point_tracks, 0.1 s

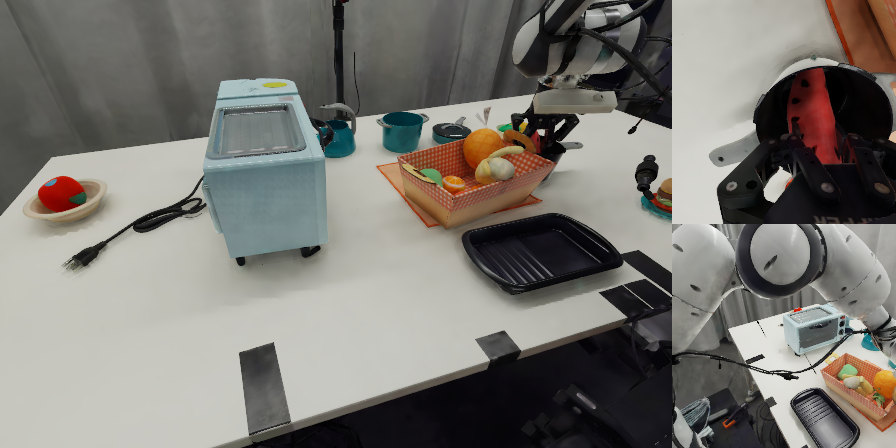R 478 -180 803, 9 69 72, -98 -7 20, 39. Camera 427, -3 -78 -62
0: (550.2, 103.4, 0.717)
1: (545.0, 150.6, 0.797)
2: (518.7, 149.9, 0.809)

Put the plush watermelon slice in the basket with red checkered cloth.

0: (551.8, 100.3, 0.712)
1: (537.6, 147.9, 0.796)
2: (528.5, 147.7, 0.800)
